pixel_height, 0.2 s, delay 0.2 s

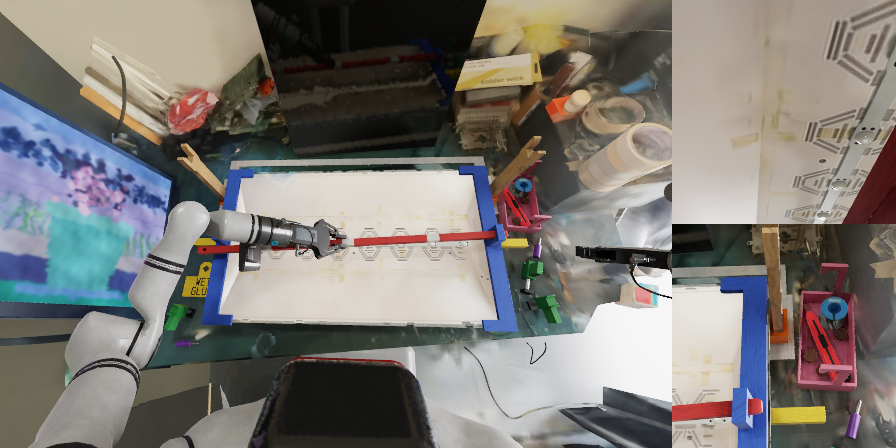R 430 508 125, 0 94 34, 100 1 -3, 31. L -28 633 189, 79 61 4, -5 0 100, 16. Camera 750, -6 94 35, 100 6 0

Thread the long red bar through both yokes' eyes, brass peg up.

R595252243500500500501 L363240118501500500484
